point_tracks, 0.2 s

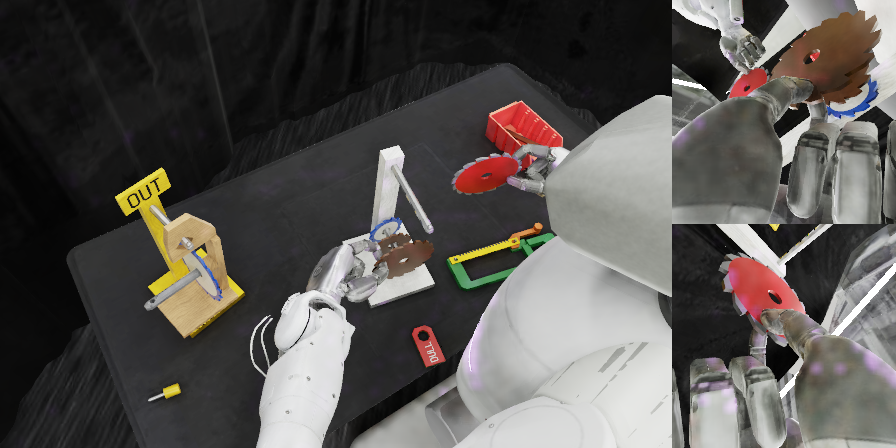R 309 -89 940, -99 12 -3, 12 86 -50, 2, tips -37 -90 191, -38 -97 191, -24 -78 98, -3 -82 92, 18 -87 80. L 87 66 960, 80 -8 59, -46 -71 53, 2, tips -39 87 190, -40 95 189, -25 75 101, -5 78 96, 15 81 86. Camera 960, 1 -56 -83
0: (575.1, 166.0, 0.943)
1: (507.5, 169.1, 0.946)
2: (510.9, 178.9, 0.935)
3: (-0.037, -0.090, 0.191)
4: (-0.038, -0.097, 0.191)
5: (-0.024, -0.078, 0.098)
6: (-0.003, -0.082, 0.092)
7: (0.018, -0.087, 0.080)
10: (330.3, 268.8, 0.890)
11: (380.5, 255.5, 0.966)
12: (386.8, 264.6, 0.954)
13: (-0.039, 0.087, 0.190)
14: (-0.040, 0.095, 0.189)
15: (-0.025, 0.075, 0.101)
16: (-0.005, 0.078, 0.096)
17: (0.015, 0.081, 0.086)

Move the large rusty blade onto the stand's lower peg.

0: (575.0, 166.0, 0.943)
1: (507.5, 169.6, 0.945)
2: (510.7, 178.7, 0.935)
3: (-0.038, -0.089, 0.192)
10: (329.8, 267.0, 0.893)
11: (379.4, 254.8, 0.970)
12: (385.1, 262.9, 0.960)
13: (-0.039, 0.086, 0.190)
